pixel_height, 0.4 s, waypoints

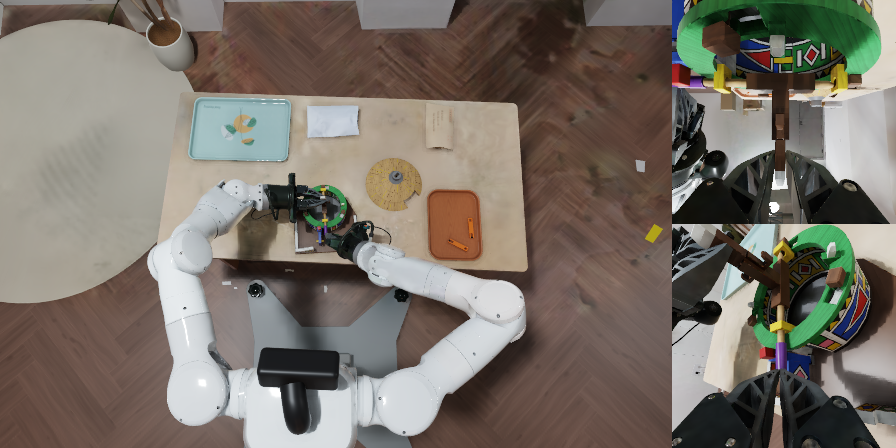R -40 1302 305, -63 62 48, 71 70 3, 0. L -55 1239 407, 96 26 6, -7 0 100, 8. Camera 1398, -1 97 26, 100 1 0

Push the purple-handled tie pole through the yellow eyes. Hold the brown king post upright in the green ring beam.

R327234096500500500500 L322199158500500500492
